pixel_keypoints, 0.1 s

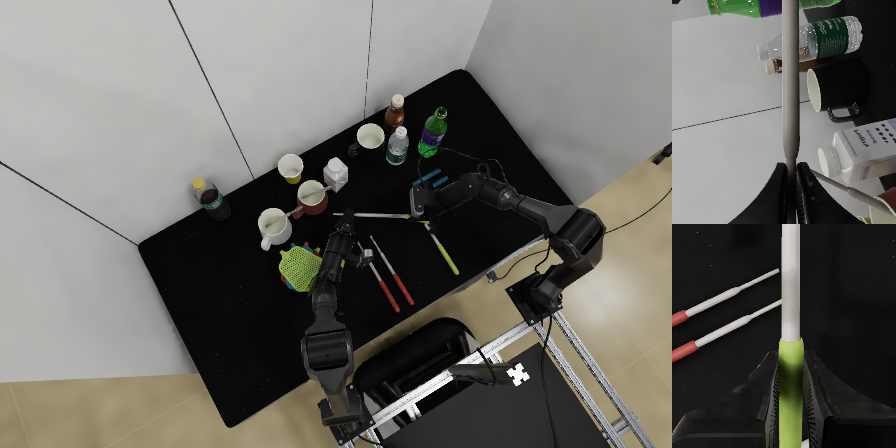R 206 -21 1277, -58 34 74, -5 -92 38, 13. L 35 -23 1242, 29 -86 42, -19 37 91, 5. Camera 1362, -1 -29 -96

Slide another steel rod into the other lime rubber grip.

R610463496577493497576482493 L500547500512489497514485503
